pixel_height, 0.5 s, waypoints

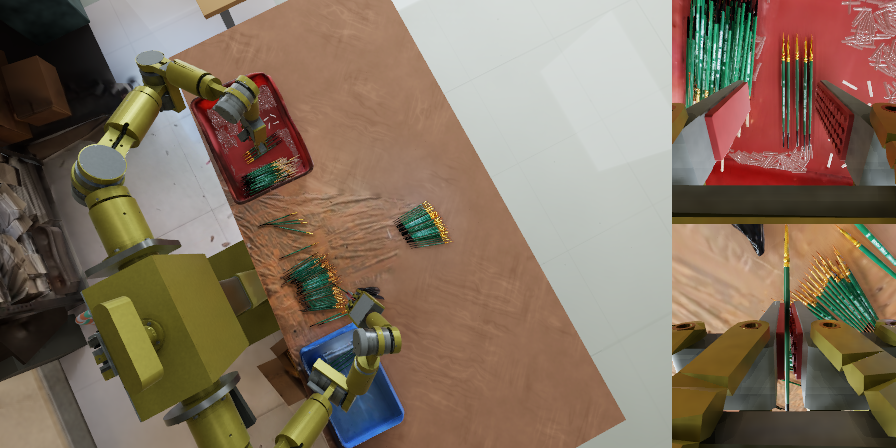R 50 1175 -152, -26 95 19, -58 0 -81, 4. L -281 1162 372, -17 98 -11, -56 0 83, 48. Camera 1287, 0 100 8, 100 0 0

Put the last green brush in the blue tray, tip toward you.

R347317114478556525496 L256145124500500500503
